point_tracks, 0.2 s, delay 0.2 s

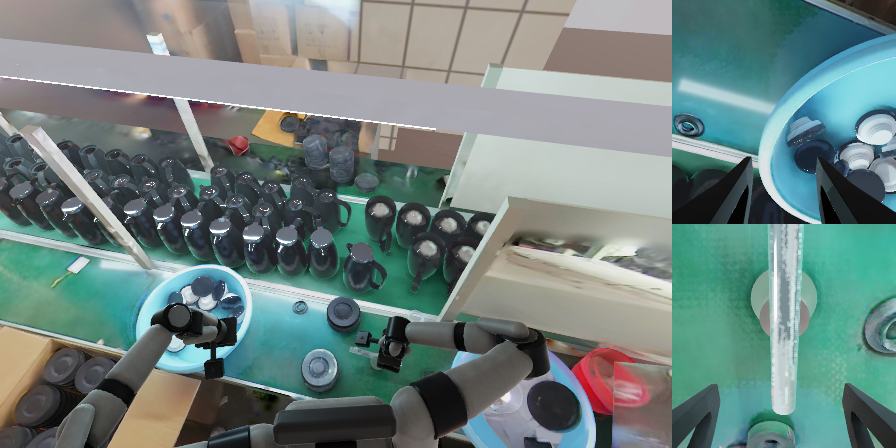R 167 419 1034, 2 61 79, 28 -76 59, 69. L -307 320 913, 0 49 87, -99 12 -7, 35. Camera 1173, -1 -62 -79
0: (393.4, 344.0, 0.940)
1: (386.1, 370.5, 1.008)
2: (391.2, 342.5, 1.060)
10: (212.1, 329.4, 0.808)
11: (216.2, 339.8, 0.911)
12: (236.1, 337.0, 0.915)

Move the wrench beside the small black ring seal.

0: (393.9, 344.1, 0.940)
1: (386.6, 371.1, 1.008)
2: (391.8, 342.8, 1.061)
10: (205.0, 327.4, 0.803)
11: (209.6, 337.6, 0.906)
12: (230.2, 334.5, 0.910)
